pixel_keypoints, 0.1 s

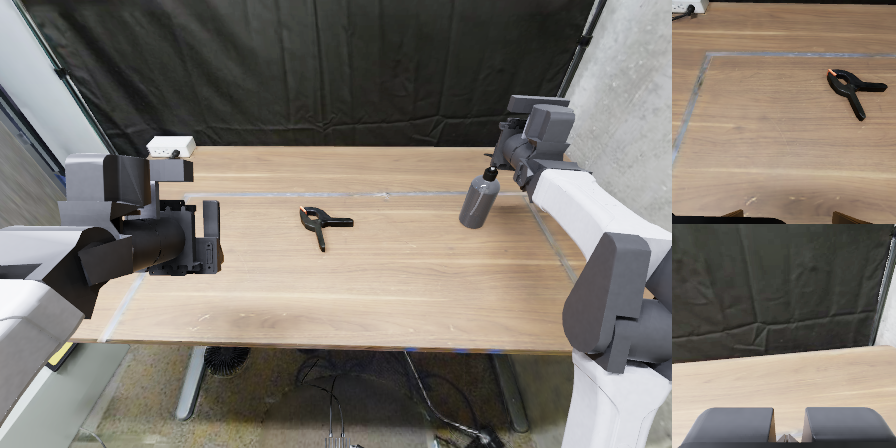R 374 -161 725, 15 -52 84, 99 11 -11, 0. L -222 56 502, 2 -7 100, 100 0 -2, 73. Camera 638, -2 -69 -72

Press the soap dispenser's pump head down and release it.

R674443523653415525662417525 L317580500
